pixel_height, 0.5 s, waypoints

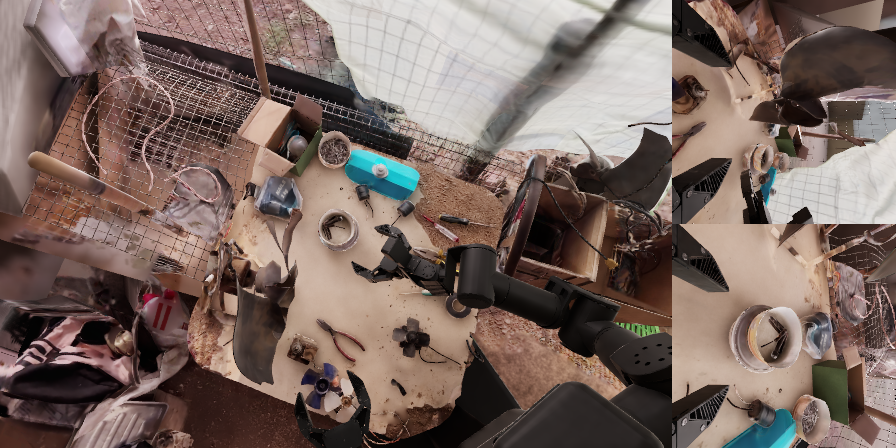R 59 1036 200, -65 62 44, 55 0 83, 108. L -42 897 -117, -38 26 89, 92 0 39, 108. Camera 1088, -1 97 24, 100 1 0

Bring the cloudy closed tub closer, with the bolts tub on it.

R345237010506498511500
